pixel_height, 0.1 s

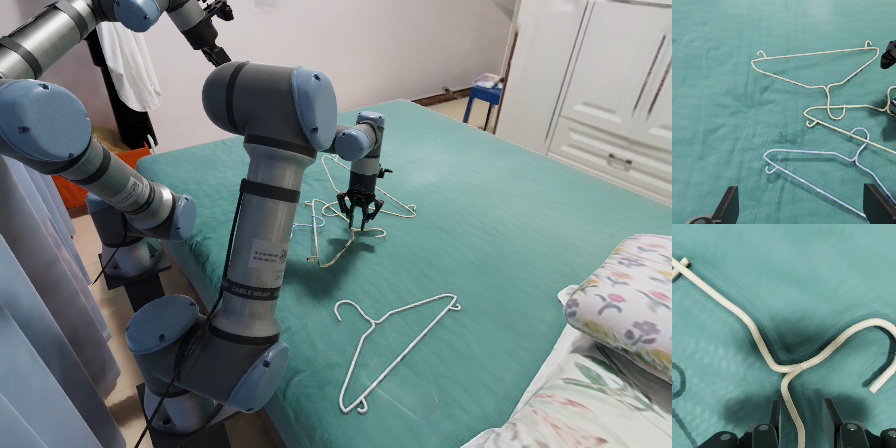R 62 694 1005, -10 98 -15, 94 4 -33, 33. L -280 313 1145, 39 88 27, 54 1 -84, 88. Camera 745, 0 57 82, 100 0 0

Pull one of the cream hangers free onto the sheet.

R356232028500500500499
